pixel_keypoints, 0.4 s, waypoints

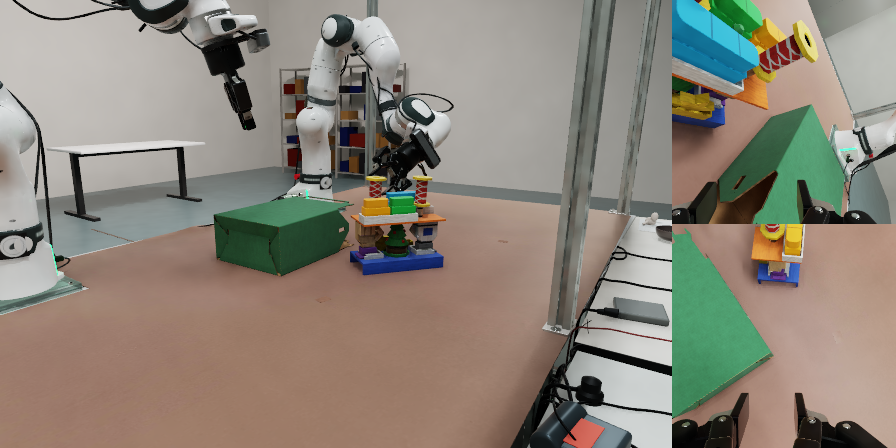R -191 -216 1023, 29 90 32, 34 22 -92, 39. L 121 -115 1349, -63 59 -50, -56 -80 -22, 64. Camera 397, 0 -97 -24

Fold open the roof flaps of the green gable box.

R393269500411351503415352497 L548433550515436555520470564
